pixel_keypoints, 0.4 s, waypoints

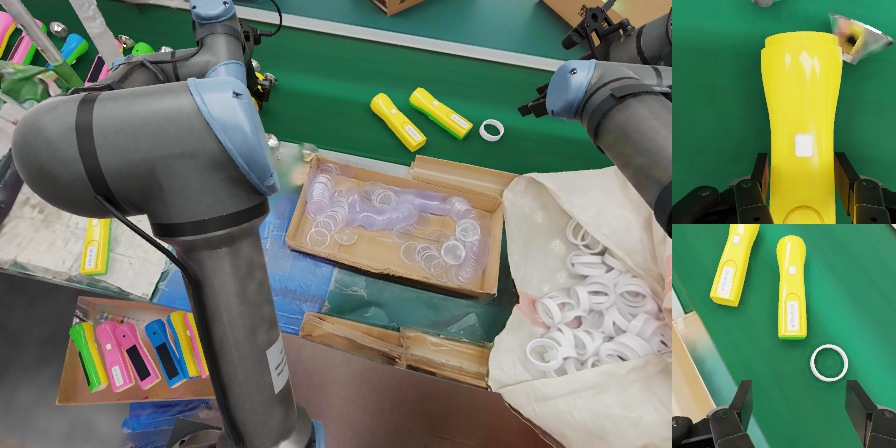R 390 -244 769, -36 6 93, 69 -66 31, 64. L -217 -305 983, 1 27 96, 99 9 -4, 46. Camera 768, 1 -43 -90

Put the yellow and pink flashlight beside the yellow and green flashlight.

R758277490687335490710297493 L403274498420320499410319498
